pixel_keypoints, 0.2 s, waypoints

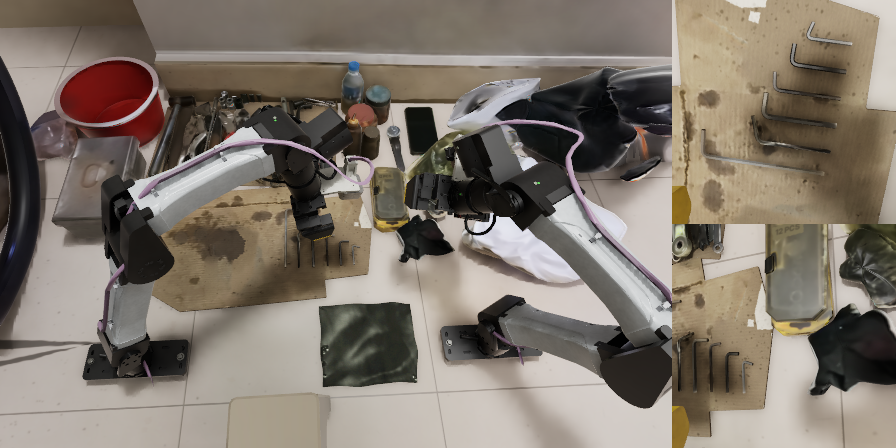R 190 -46 764, -29 -1 96, 95 13 29, 94. L -39 -31 799, 17 40 90, 22 87 -43, 93. Camera 863, 1 -49 -87

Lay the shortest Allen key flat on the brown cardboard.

R639459500571457499626470501 L458419479489500480463434485
